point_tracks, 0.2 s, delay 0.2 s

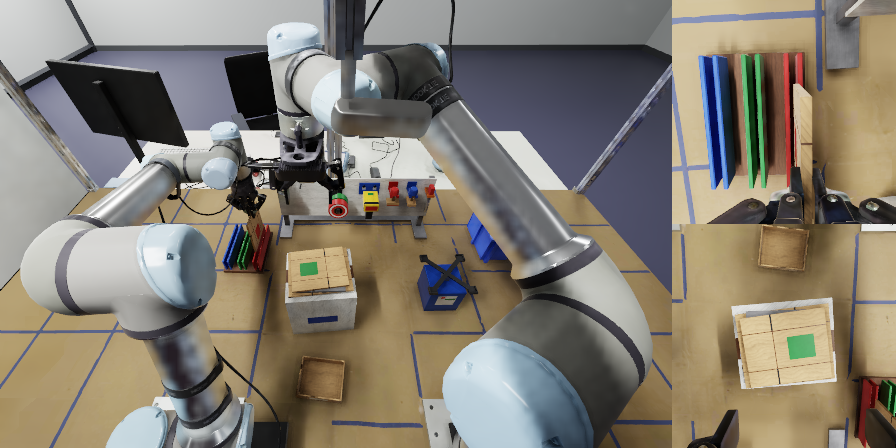R -58 -47 632, 1 68 73, -100 2 0, 87. L -289 -33 997, 2 68 73, 100 1 -4, 8. Camera 926, 0 -68 -73
0: (304.7, 155.3, 0.544)
1: (334.1, 202.0, 0.632)
2: (284.8, 202.8, 0.631)
10: (242.9, 187.5, 0.909)
11: (255.9, 214.4, 0.996)
12: (247.9, 214.4, 0.997)

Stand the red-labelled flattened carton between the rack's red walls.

10: (244.0, 188.1, 0.913)
11: (254.9, 214.9, 1.001)
12: (249.1, 214.8, 1.001)
